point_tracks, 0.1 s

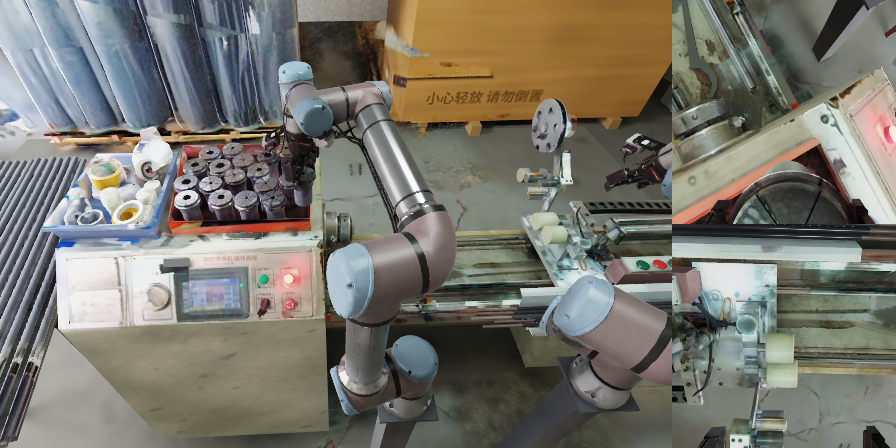R 799 -105 1091, -2 27 96, -100 5 -3, 87. L -90 -122 1093, 0 71 71, -45 63 -63, 76. Camera 1288, 0 -70 -71
0: (656.0, 169.1, 0.976)
1: (640.1, 185.8, 1.093)
2: (602.8, 187.4, 1.090)
10: (301.2, 143.9, 1.008)
11: (295.2, 190.3, 1.062)
12: (312.3, 171.1, 1.123)

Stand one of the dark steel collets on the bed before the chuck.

10: (308.0, 139.1, 0.999)
11: (305.1, 181.8, 1.066)
12: (314.9, 170.6, 1.102)
